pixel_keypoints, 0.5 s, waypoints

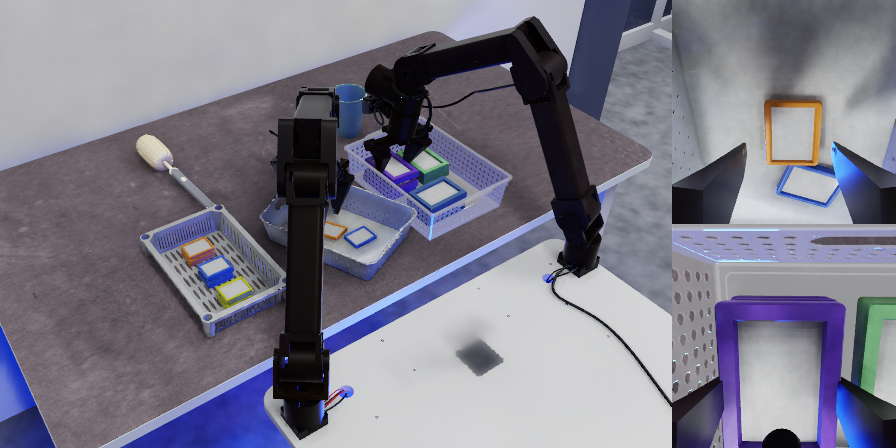R 119 -120 1565, -14 73 66, 81 -29 50, 66. L -14 -14 1444, 9 81 58, 51 -53 67, 56. Camera 955, 0 -77 -64

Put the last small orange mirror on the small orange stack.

R569342498538422497574404500 L488427512503491509487517516
